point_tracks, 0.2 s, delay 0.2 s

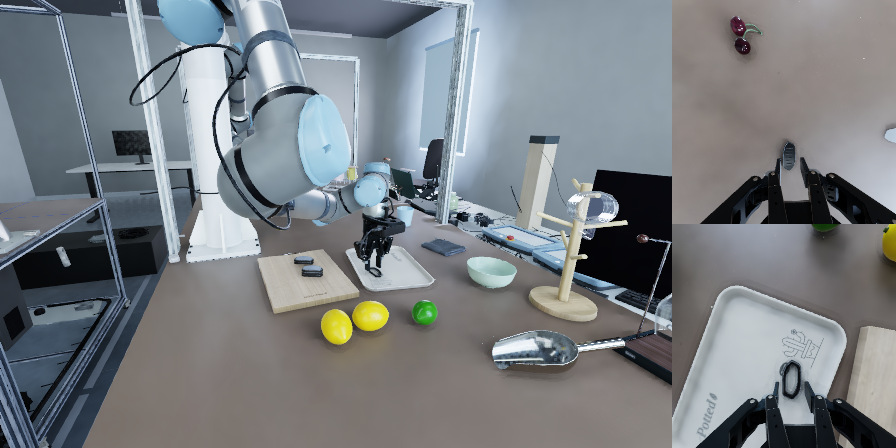R 119 134 1014, 0 95 30, -86 16 -49, 42. L -206 -123 1754, 0 95 30, 97 7 -21, 33. Camera 464, 0 -95 -31
0: (374.4, 230.3, 0.978)
1: (380.8, 263.6, 1.029)
2: (365.2, 267.9, 0.999)
10: (298.0, 180.4, 1.718)
11: (303.4, 202.2, 1.748)
12: (294.3, 201.7, 1.760)

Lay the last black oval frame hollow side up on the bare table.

0: (374.0, 232.6, 0.981)
1: (379.8, 265.9, 1.031)
2: (365.5, 269.9, 1.003)
10: (298.0, 180.4, 1.718)
11: (303.4, 202.1, 1.748)
12: (294.2, 201.6, 1.760)
